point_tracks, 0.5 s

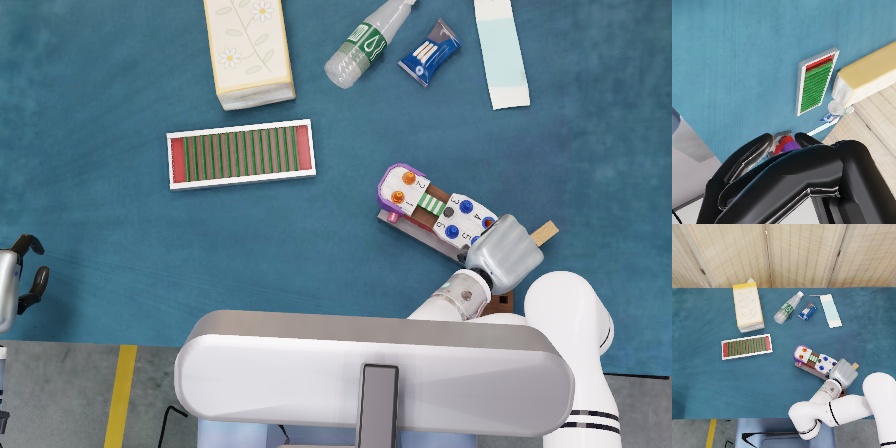R 211 27 1006, -35 -29 89, 79 -60 12, 23, tips -22 103 112, -42 122 137, -43 79 92, -54 79 74, -68 84 61. L -414 52 938, 62 -27 74, -6 -95 -30, 17, tips 28 97 114, 53 115 133, 49 78 87, 63 78 74, 72 83 55. Camera 1117, 0 -19 -98
0: (523.3, 270.0, 0.899)
1: (464.5, 250.4, 1.003)
2: (486.2, 233.2, 1.008)
3: (-0.022, 0.103, 0.112)
4: (-0.042, 0.122, 0.137)
5: (-0.043, 0.079, 0.092)
6: (-0.054, 0.079, 0.074)
7: (-0.068, 0.084, 0.061)
10: (-46.0, 289.7, 0.849)
11: (40.1, 248.2, 0.932)
12: (45.3, 272.9, 0.943)
13: (0.028, 0.097, 0.114)
14: (0.053, 0.115, 0.133)
15: (0.049, 0.078, 0.087)
16: (0.063, 0.078, 0.074)
17: (0.072, 0.083, 0.055)

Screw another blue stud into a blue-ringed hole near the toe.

0: (538.6, 256.2, 0.902)
1: (471.4, 255.3, 1.002)
2: (487.6, 227.7, 1.009)
10: (-46.0, 289.6, 0.849)
11: (40.2, 247.9, 0.932)
12: (45.4, 273.1, 0.943)
13: (0.028, 0.098, 0.114)
14: (0.053, 0.114, 0.133)
